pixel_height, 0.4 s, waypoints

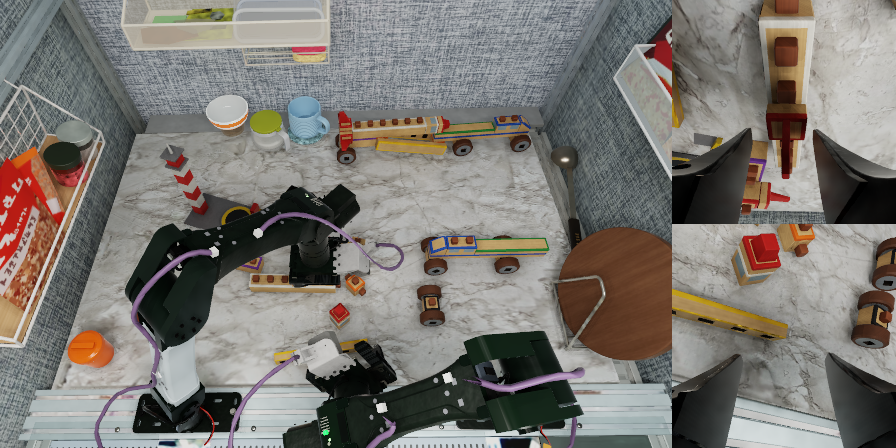R 29 780 200, -3 46 89, 82 -50 29, 69. L -91 797 381, 1 100 2, -3 2 -100, 49. Camera 859, -2 84 54, 100 2 0

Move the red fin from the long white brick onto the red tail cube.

R361357079500500500501 L303277049498500501501
